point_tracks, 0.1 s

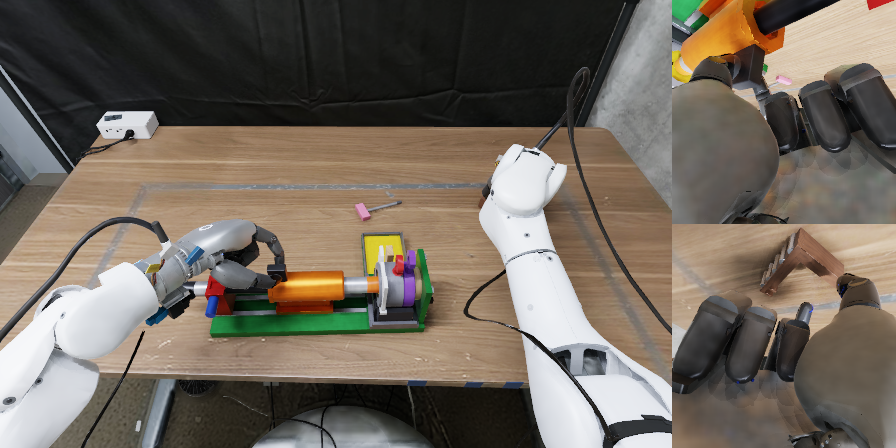R 349 -68 830, -6 57 82, -84 42 -35, 34, tips -58 -144 228, -56 -187 227, -27 -140 130, -8 -146 121, 9 -152 116. L -93 79 625, 51 57 64, -1 -74 67, 13, tips -56 160 215, -56 181 215, -28 152 127, -8 158 118, 9 162 111. Camera 642, -2 -67 -74
0: (521.2, 152.7, 0.732)
1: (504.7, 188.0, 0.840)
2: (487.6, 197.6, 0.821)
3: (-0.058, -0.144, 0.228)
4: (-0.056, -0.187, 0.227)
5: (-0.027, -0.140, 0.130)
6: (-0.008, -0.146, 0.121)
7: (0.009, -0.152, 0.116)
10: (228.5, 231.4, 0.548)
11: (280.3, 264.0, 0.636)
12: (278.6, 280.5, 0.614)
13: (-0.056, 0.160, 0.215)
14: (-0.056, 0.181, 0.215)
15: (-0.028, 0.152, 0.127)
16: (-0.008, 0.158, 0.118)
17: (0.009, 0.162, 0.111)

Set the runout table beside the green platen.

0: (521.2, 152.6, 0.732)
1: (504.6, 188.0, 0.840)
2: (487.7, 197.5, 0.821)
10: (232.7, 231.1, 0.548)
11: (283.6, 266.4, 0.633)
12: (282.5, 277.9, 0.617)
13: (-0.056, 0.159, 0.216)
14: (-0.056, 0.182, 0.216)
16: (-0.009, 0.158, 0.118)
